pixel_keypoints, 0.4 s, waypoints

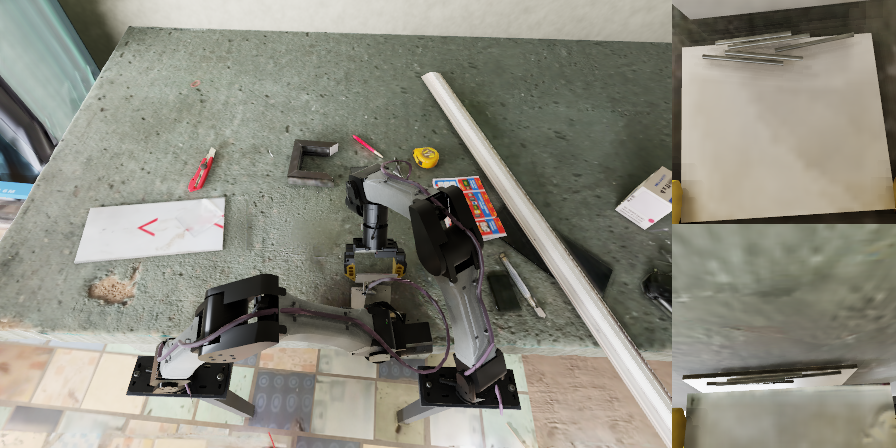R 93 126 869, 2 94 35, 100 -1 -3, 90. L 81 216 838, 3 -5 100, 100 9 -3, 90. Camera 835, 2 -53 -84

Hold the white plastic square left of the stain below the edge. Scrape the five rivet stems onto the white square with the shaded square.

R539514497518583492558583490 L537666503554643503513637502
